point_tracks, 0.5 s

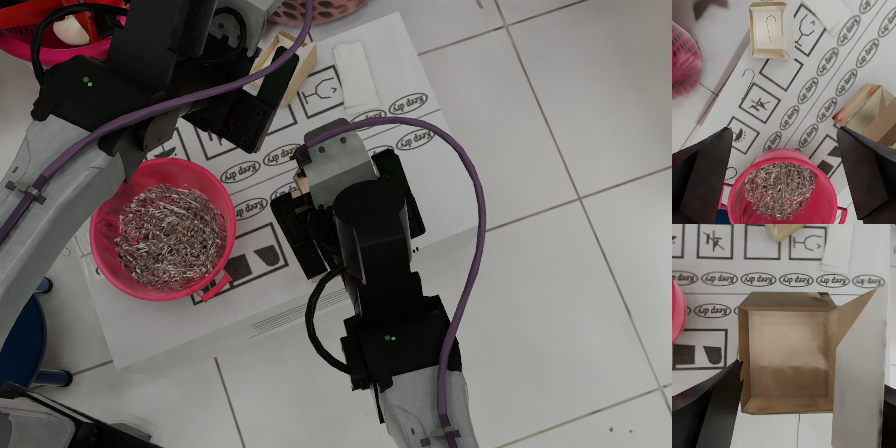R 8 -20 860, -25 -60 76, 91 -40 -1, 73. L -106 -134 840, 33 -31 89, 84 53 -12, 86. Camera 966, 0 -22 -98
0: (377.8, 280.4, 0.769)
1: (302.6, 222.8, 0.861)
2: (384.9, 186.5, 0.860)
10: (170.0, 113.6, 0.733)
11: (274.3, 117.6, 0.833)
12: (187.7, 63.6, 0.847)

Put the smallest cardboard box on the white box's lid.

0: (383.1, 301.7, 0.768)
1: (306.4, 247.0, 0.861)
2: (386.0, 216.0, 0.868)
10: (231.7, 105.7, 0.791)
11: (323.8, 103.8, 0.889)
12: (239.2, 55.1, 0.902)
